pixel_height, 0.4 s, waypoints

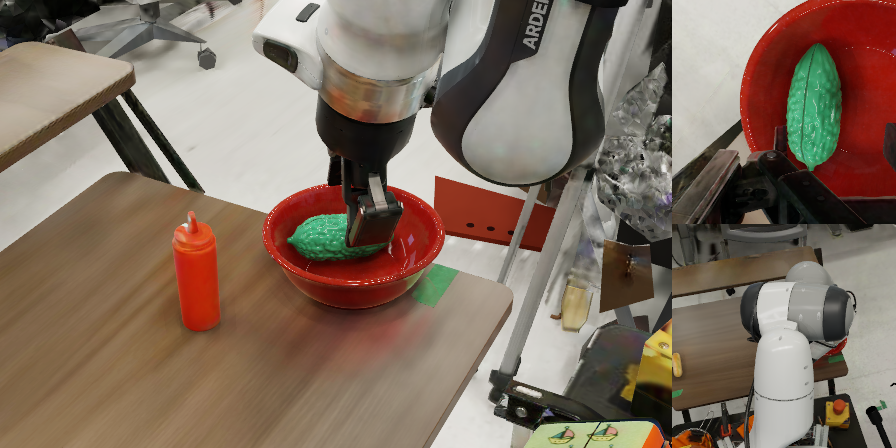R 12 479 729, -9 92 39, 22 40 -89, 62. Camera 556, 0 56 83, 100 0 0

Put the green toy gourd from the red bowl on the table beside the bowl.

R340225046501500501496
